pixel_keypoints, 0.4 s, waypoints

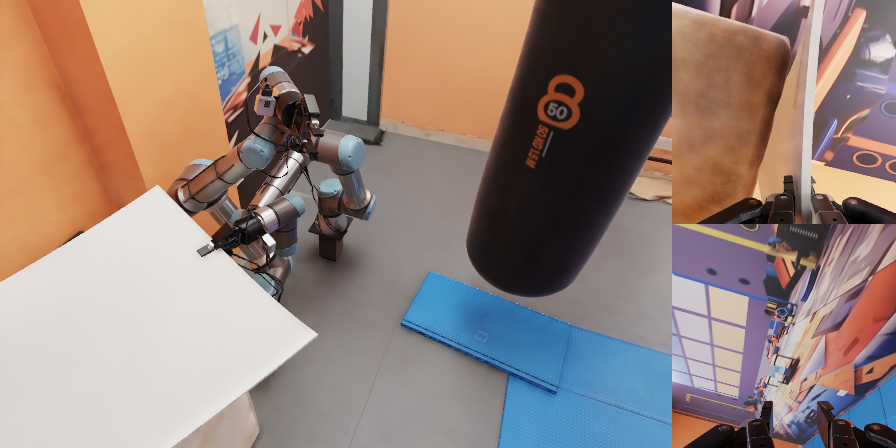R -46 -176 943, 38 65 -66, -27 76 59, 40. L -335 74 1111, -69 42 -59, 23 -64 -73, 9. Camera 1570, 0 -75 -67

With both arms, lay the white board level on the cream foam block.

R461338500482361502475394498 L407513501369541507368548501
